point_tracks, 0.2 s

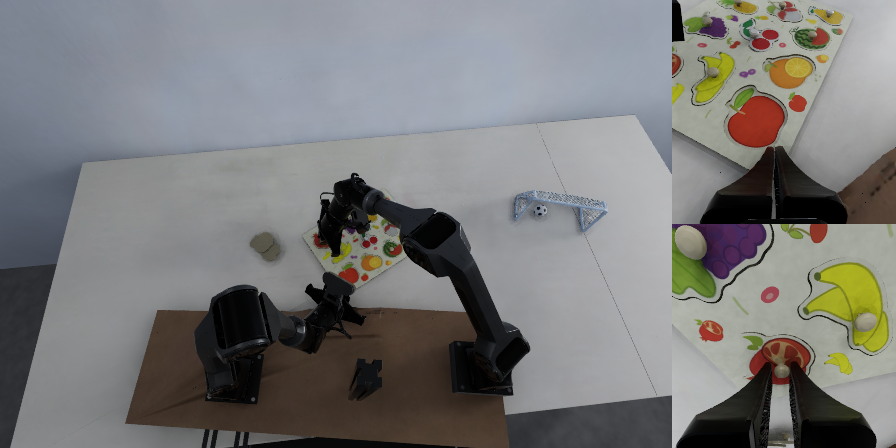R -35 42 1051, -30 47 83, 19 88 -43, 11. L 26 180 985, 39 -25 89, 85 46 -25, 0. Camera 976, -1 -46 -89
0: (336.2, 218.1, 0.952)
1: (322.5, 233.9, 1.058)
2: (324.4, 243.7, 1.045)
10: (326.9, 313.2, 0.879)
11: (349.0, 294.2, 0.983)
12: (342.5, 290.3, 0.988)

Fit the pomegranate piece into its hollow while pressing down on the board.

0: (336.2, 218.2, 0.952)
1: (322.0, 231.6, 1.062)
2: (324.8, 246.2, 1.042)
10: (325.6, 315.2, 0.883)
11: (346.9, 297.6, 0.989)
12: (340.4, 293.8, 0.994)
